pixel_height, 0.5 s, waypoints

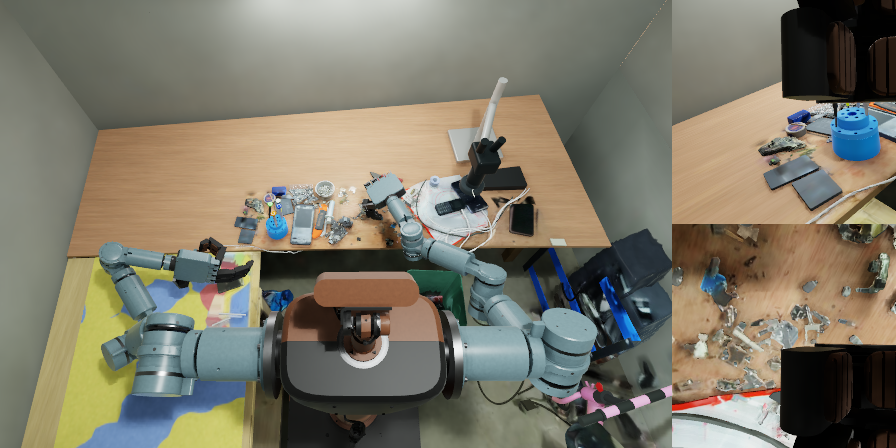R 135 1210 759, 28 94 -18, -10 -16 -98, 94, tips -75 -59 118, -101 -165 116, -77 -178 113, -14 -82 62, 5 -92 53. L -387 1127 548, -3 35 94, 100 1 3, 147, tips -81 47 121, -118 210 87, -92 222 82, -12 82 61, 8 92 53. Camera 1255, -1 87 50, 100 2 0

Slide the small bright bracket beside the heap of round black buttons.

R382211030500500500503t500500500i500500500m500500500r500500500l500500500
